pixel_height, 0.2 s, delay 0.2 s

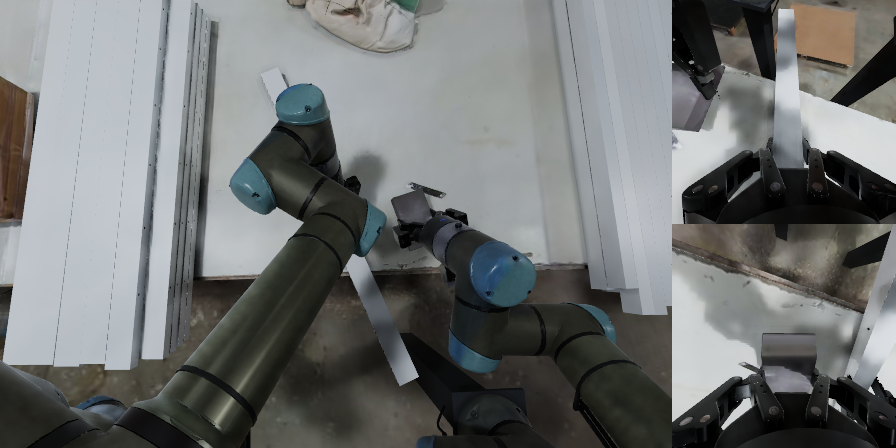R 187 706 112, -14 91 39, -95 0 -32, 67. L 11 735 123, 17 91 -39, -91 0 -41, 47. Camera 758, 2 99 14, 100 -2 0

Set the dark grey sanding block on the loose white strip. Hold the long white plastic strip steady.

R409230053500499500460 L335216023500500500460
